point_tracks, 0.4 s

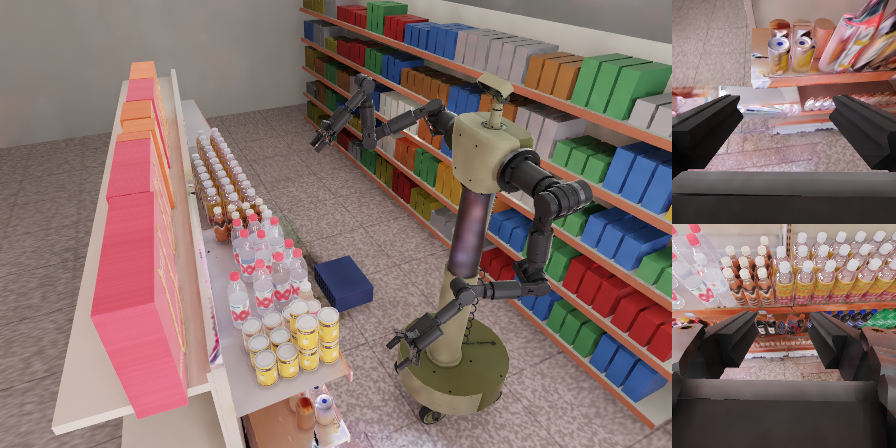R -89 -337 1850, -66 72 20, -35 -53 77, 50. L 202 477 1503, -71 68 21, -31 -56 76, 78. Base. Camera 1096, 0 -83 -56
0: (333.7, 125.7, 1.826)
1: (318.1, 150.0, 1.823)
2: (313.0, 143.7, 1.877)
10: (418.1, 337.2, 1.478)
11: (387.3, 347.4, 1.541)
12: (398.7, 369.6, 1.466)
base: (0.000, 0.000, 0.000)

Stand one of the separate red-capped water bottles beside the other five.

0: (333.7, 125.7, 1.826)
1: (318.1, 150.1, 1.822)
2: (313.0, 143.6, 1.877)
10: (418.1, 337.3, 1.478)
11: (387.3, 347.3, 1.541)
12: (398.7, 369.6, 1.466)
base: (0.019, 0.004, 0.036)
